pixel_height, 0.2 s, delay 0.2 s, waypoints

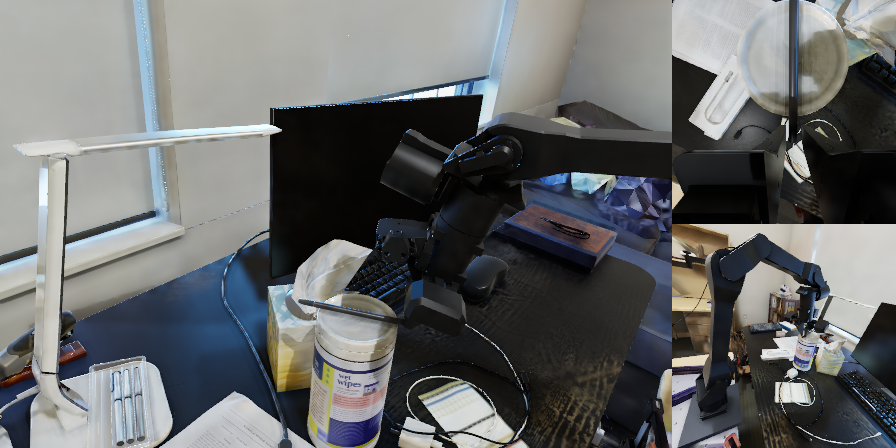R 126 367 484, -25 97 5, 19 0 98, 13. Camera 591, 4 45 89, 100 -8 0

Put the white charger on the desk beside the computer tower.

R413314228500500500554
